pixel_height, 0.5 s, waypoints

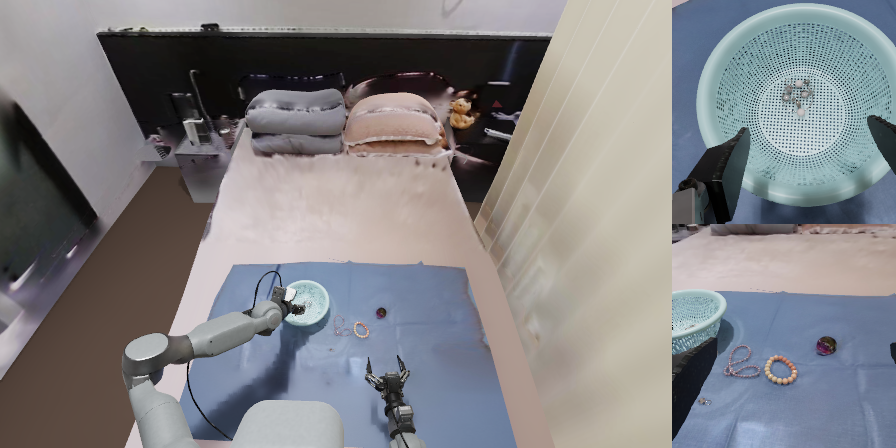R 161 1154 465, -10 24 97, 100 2 9, 100. L -164 1233 709, 19 80 57, 95 0 -31, 69. Camera 1395, 0 73 69, 100 0 0

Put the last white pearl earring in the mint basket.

L295305173502501499501
